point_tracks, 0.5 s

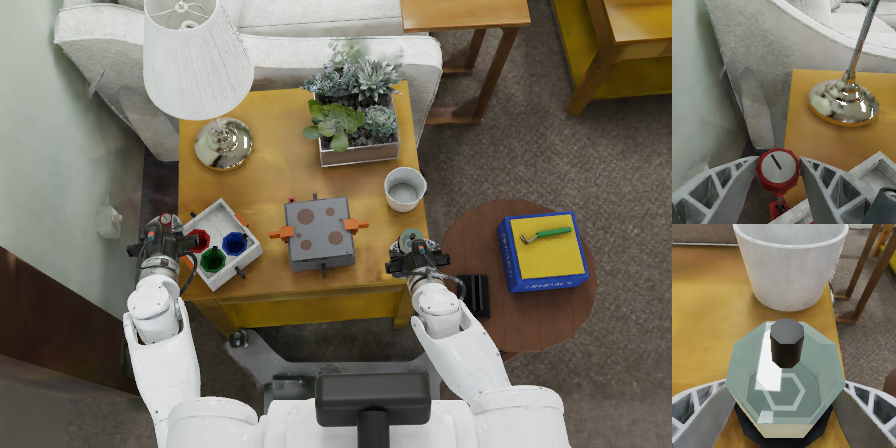R 177 53 1486, -9 -48 87, 99 -13 3, 64. L -376 -7 1387, -14 -62 77, 98 -17 5, 29. Camera 1423, -1 -35 -94
0: (421.1, 274.2, 1.381)
1: (393.1, 248.7, 1.485)
2: (427.9, 244.1, 1.487)
10: (162.4, 256.7, 1.294)
11: (177.4, 219.2, 1.388)
12: (155.2, 222.9, 1.385)

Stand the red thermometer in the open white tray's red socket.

0: (421.2, 274.2, 1.381)
1: (395.4, 248.4, 1.485)
2: (425.6, 244.4, 1.487)
10: (163.9, 258.2, 1.306)
11: (176.2, 221.3, 1.400)
12: (159.0, 224.2, 1.398)
